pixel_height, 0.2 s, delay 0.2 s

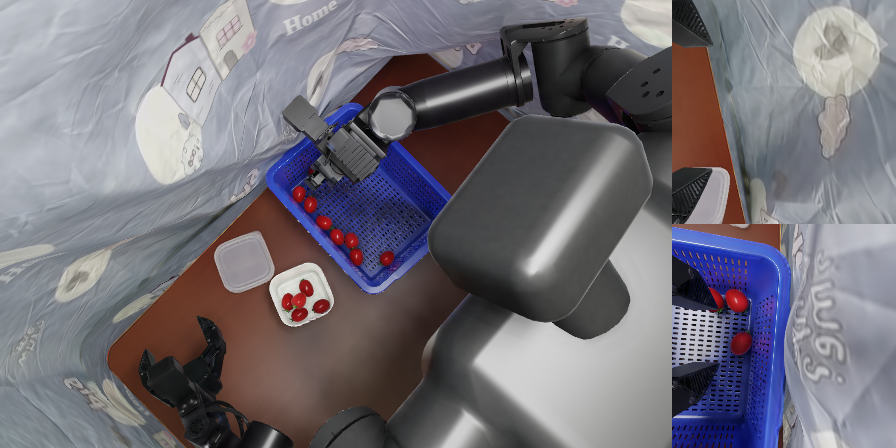R -24 1141 371, -20 97 17, 67 0 74, 49. L -298 1099 47, -44 58 69, 84 -1 54, 103. Camera 1273, 0 98 22, 100 0 0

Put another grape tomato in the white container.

R322171106500501499499
